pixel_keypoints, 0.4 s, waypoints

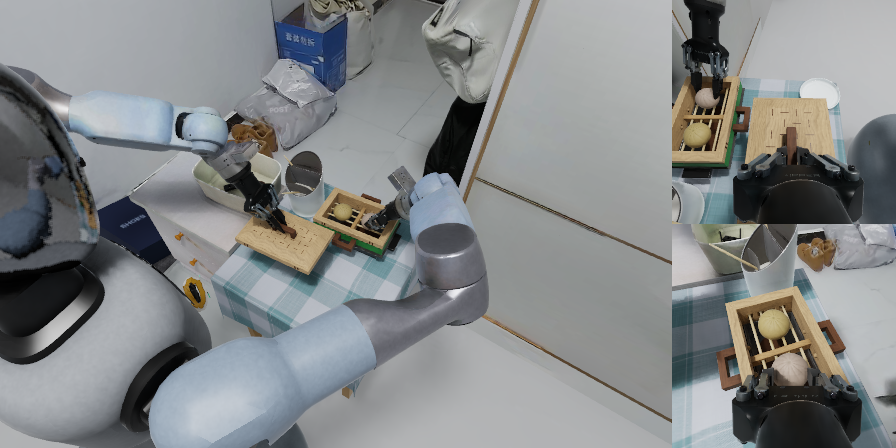R 100 -9 1164, -39 19 90, 72 -54 43, 45. L -130 11 1032, 51 72 48, -47 70 -55, 14. Camera 1001, 0 -62 -78

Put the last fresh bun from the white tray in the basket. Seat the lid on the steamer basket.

R557484507528506508542490505 L419453500446512502451501498
